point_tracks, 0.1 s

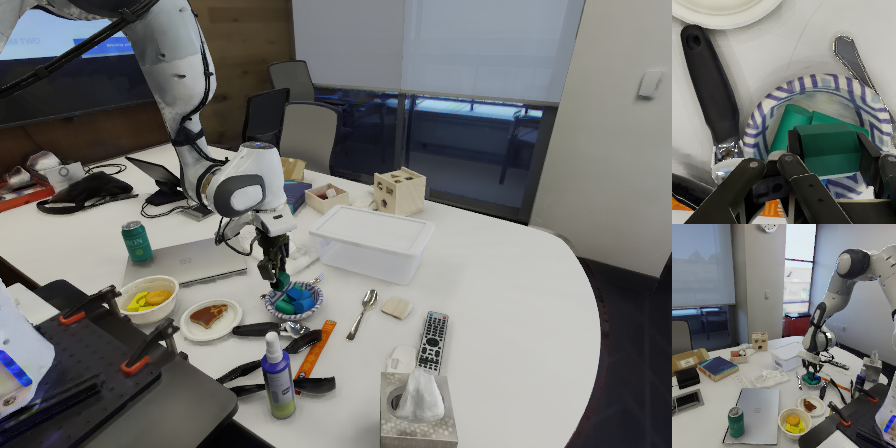R -145 138 936, 4 87 49, 25 -48 84, 44. Camera 659, -3 -88 -48
0: (272.4, 238.2, 0.878)
1: (273.2, 286.9, 0.910)
2: (283.0, 271.5, 0.963)

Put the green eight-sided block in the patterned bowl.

0: (275.0, 244.1, 0.899)
1: (275.5, 290.0, 0.935)
2: (283.6, 278.4, 0.977)
